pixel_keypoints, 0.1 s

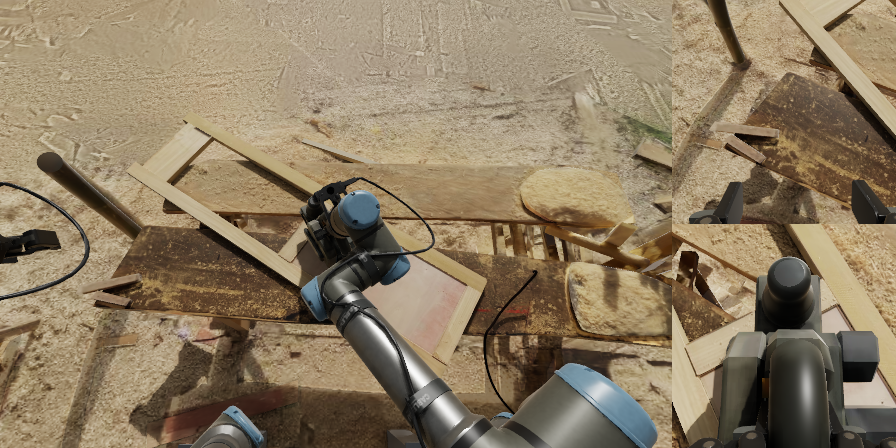R -7 11 954, -17 11 98, 88 -44 20, 34. L -574 51 650, -13 8 99, 94 -32 15, 74. Camera 1081, 0 -43 -90

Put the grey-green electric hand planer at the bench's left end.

R500499496488508500495503493 L147539500229527501173553499
